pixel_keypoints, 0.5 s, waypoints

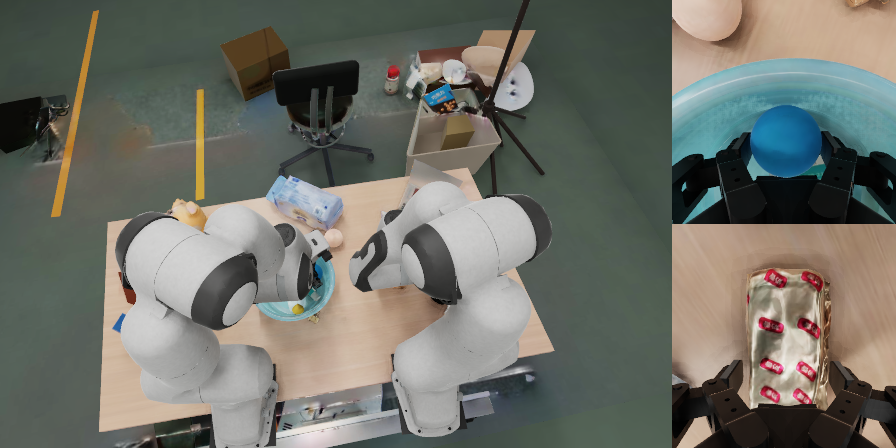R 142 147 1228, -2 48 88, -35 82 -45, 78. L -76 150 1206, 15 38 91, 54 74 -40, 60. Camera 1179, -1 -47 -89

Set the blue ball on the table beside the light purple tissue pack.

R550547500551548502541593498 L466556499478579507473567491
